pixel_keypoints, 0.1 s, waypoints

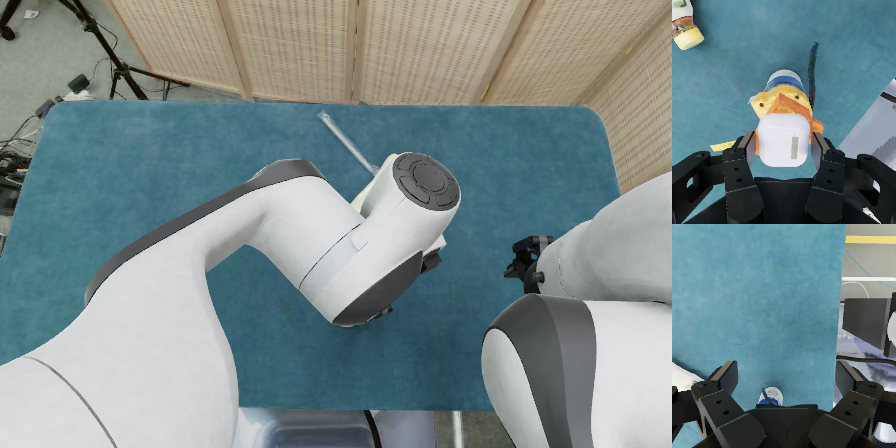R 239 111 535, 2 36 93, -1 93 -36, 85. L 24 106 661, -18 45 87, 44 83 -34, 50. Camera 855, 0 -37 -93

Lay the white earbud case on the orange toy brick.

L525537415522631419492540440
